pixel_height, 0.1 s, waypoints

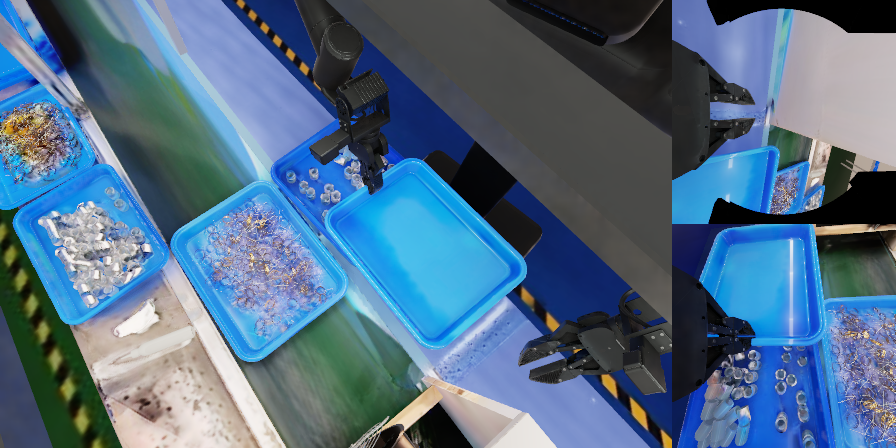R 86 773 427, 17 94 -29, -56 33 75, 3. L 355 714 22, -60 75 -27, -61 -21 76, 27. Camera 866, 0 92 39, 100 0 0

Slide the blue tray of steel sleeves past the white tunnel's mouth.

R346159091503501502497 L493327139504502499501
